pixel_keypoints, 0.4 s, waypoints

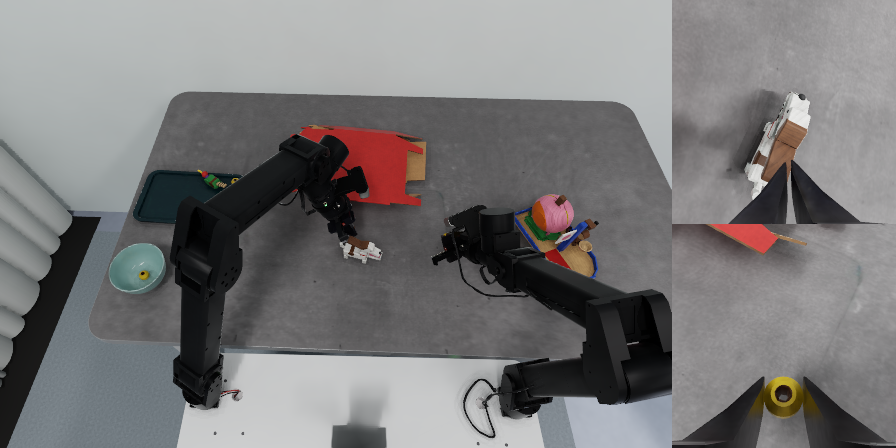R 259 31 938, -28 -18 94, 91 -37 20, 21. L 35 18 888, 48 58 65, 15 68 -72, 0. Camera 872, -1 -53 -85

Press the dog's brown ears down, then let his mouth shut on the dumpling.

R622537500575542481581528486 L489461500517517500515507500
